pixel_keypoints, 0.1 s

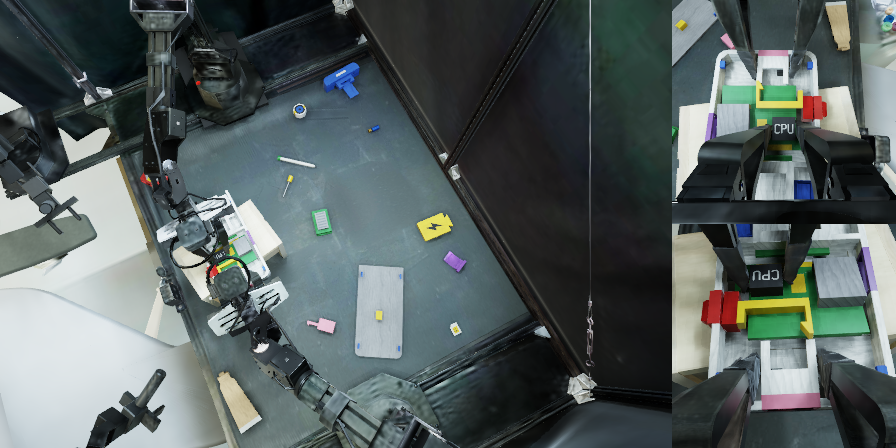R -199 111 886, -39 -49 78, 87 -47 15, 33. L -242 62 900, 32 75 59, -87 48 -14, 22. Camera 1037, 0 -30 -95

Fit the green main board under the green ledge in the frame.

R418638500399584503408578497 L353475487379547486387541483
